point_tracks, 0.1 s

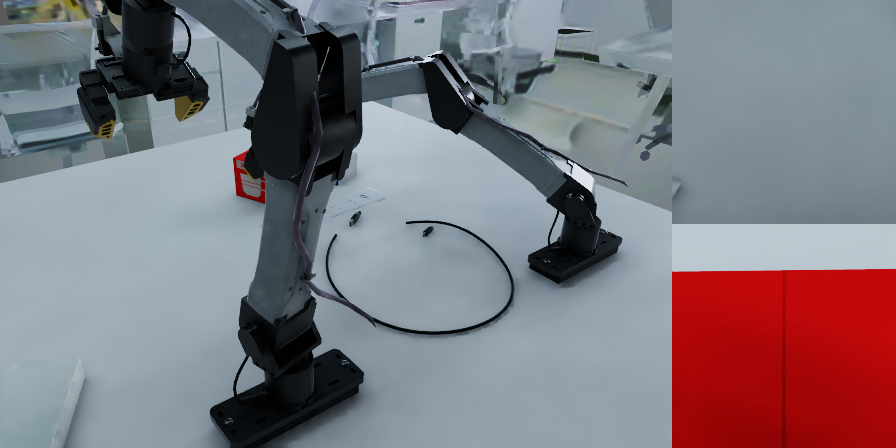R -157 -127 1305, -56 50 66, 51 -41 75, 81. L -256 -138 794, -28 57 77, 79 -31 52, 94. Camera 589, 0 -88 -48
0: (292.6, 133.2, 1.226)
1: (250.1, 174.2, 1.267)
2: (277.9, 158.5, 1.343)
10: (147.6, 48.1, 0.701)
11: (183.9, 111.1, 0.823)
12: (101.4, 130.0, 0.764)

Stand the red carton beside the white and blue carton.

0: (293.9, 133.2, 1.231)
1: (252.3, 173.5, 1.274)
2: (279.1, 158.9, 1.346)
10: (147.5, 48.0, 0.701)
11: (183.8, 111.0, 0.823)
12: (101.3, 129.8, 0.764)
